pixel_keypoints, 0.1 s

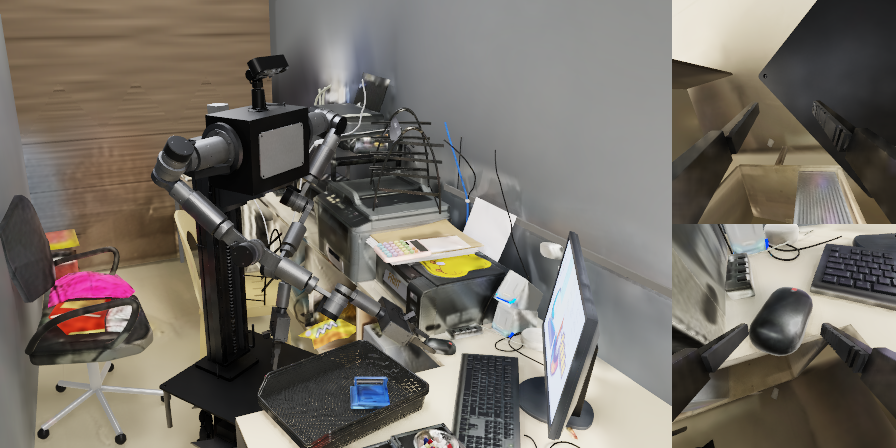R 269 347 1800, 80 53 26, 9 33 -94, 75. L -208 466 2073, -14 99 7, -21 -10 97, 56. Camera 964, 0 -94 -34

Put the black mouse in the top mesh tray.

R561647501588664503596692498 L443654500437702498440711502
